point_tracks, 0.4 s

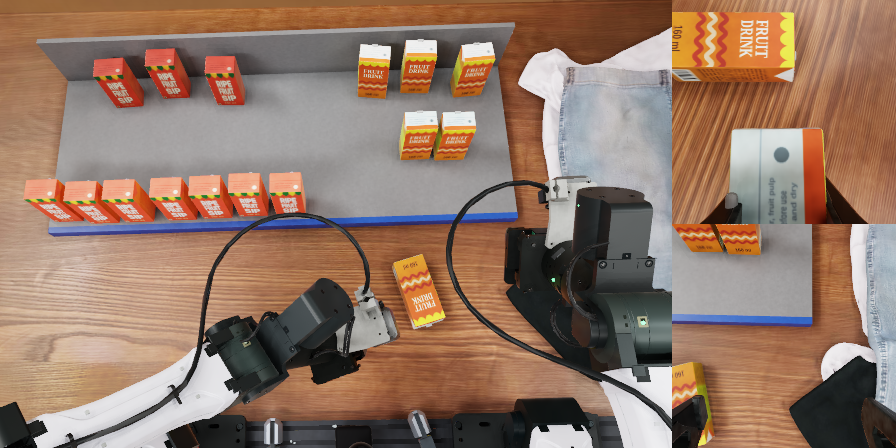R 254 19 717, -1 -28 96, 100 -3 0, 68. L 35 155 810, 60 7 80, 30 91 -30, 29. Camera 901, -2 -31 -95
0: (579.4, 273.9, 0.602)
1: (504.4, 240.2, 0.717)
2: (575.2, 237.8, 0.717)
10: (306.7, 342.2, 0.714)
11: (366.5, 351.1, 0.802)
12: (355.7, 317.5, 0.817)

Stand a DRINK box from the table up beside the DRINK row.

0: (579.6, 274.0, 0.602)
1: (504.2, 240.1, 0.717)
2: (575.4, 237.7, 0.717)
10: (306.9, 324.1, 0.666)
11: (369.7, 333.2, 0.756)
12: (360.7, 302.3, 0.767)
